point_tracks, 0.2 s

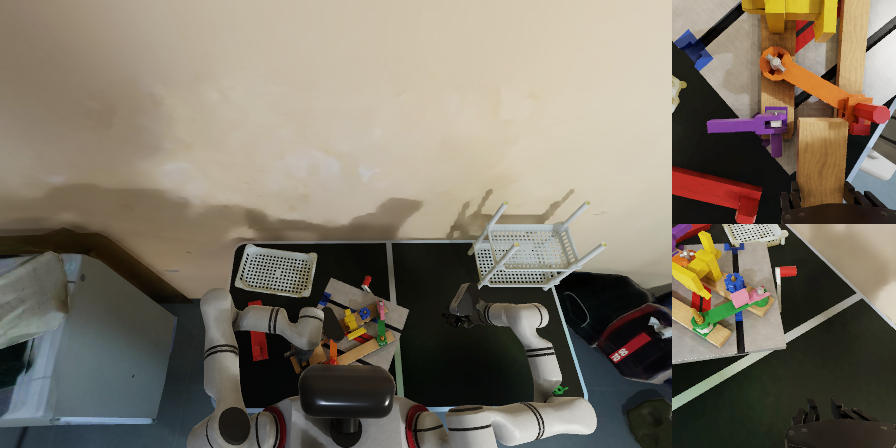R 355 280 1197, -32 19 93, 53 -77 34, 21. L -110 414 1128, -16 56 81, 46 77 -44, 52. Camera 1329, 0 -50 -87
0: (472.6, 313.2, 1.086)
1: (444.9, 317.5, 1.190)
2: (450.5, 306.5, 1.204)
10: (302.8, 350.6, 1.030)
11: (304.3, 373.5, 1.112)
12: (294.4, 351.1, 1.144)

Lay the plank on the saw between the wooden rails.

0: (472.6, 313.2, 1.086)
1: (444.9, 317.5, 1.190)
2: (450.5, 306.4, 1.204)
10: (303.0, 351.1, 1.036)
11: (301.6, 367.3, 1.127)
12: (297.4, 357.9, 1.141)
